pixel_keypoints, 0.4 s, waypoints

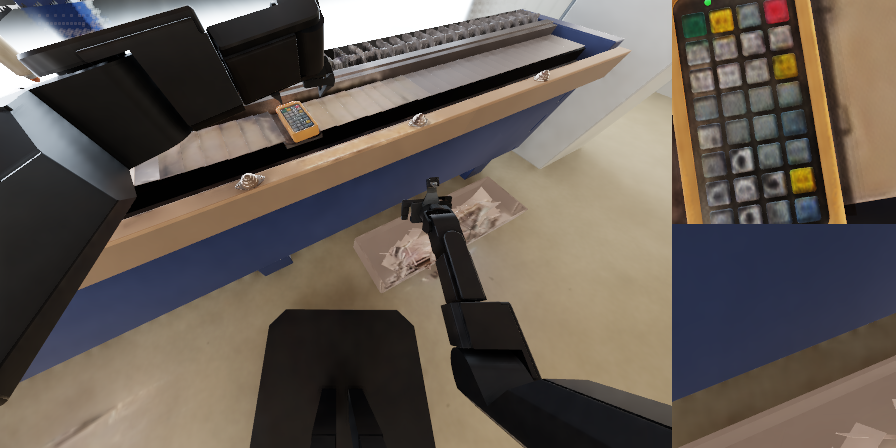R 283 -76 639, 6 -47 88, 99 -8 -11, 99. L -89 -324 472, -14 5 99, 95 -28 15, 98. Base. Camera 295, 0 -50 -87

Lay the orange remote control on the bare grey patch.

R597489500 L459235494486298497438311493 B500500500
